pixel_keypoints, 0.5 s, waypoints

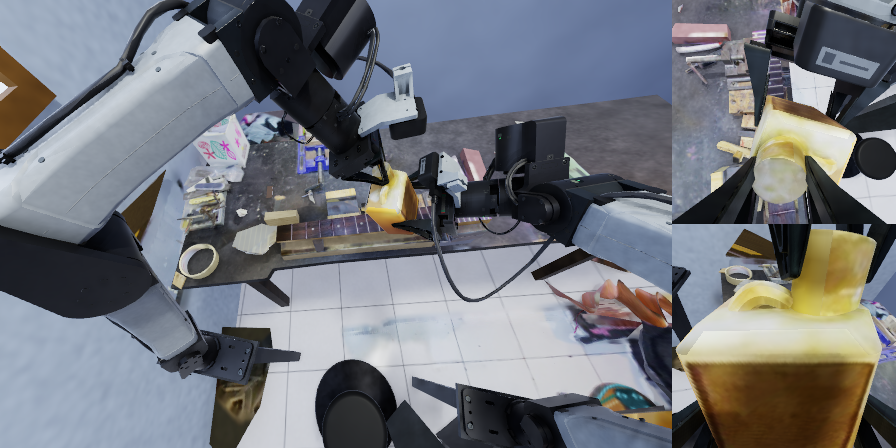R 122 -37 419, -84 1 55, 18 -94 30, 81. L 72 -86 369, 66 38 65, 0 87 -50, 32. Camera 564, -8 -51 -86

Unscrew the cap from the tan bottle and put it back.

R643463500564502510569438498 L492338485544428499542402476
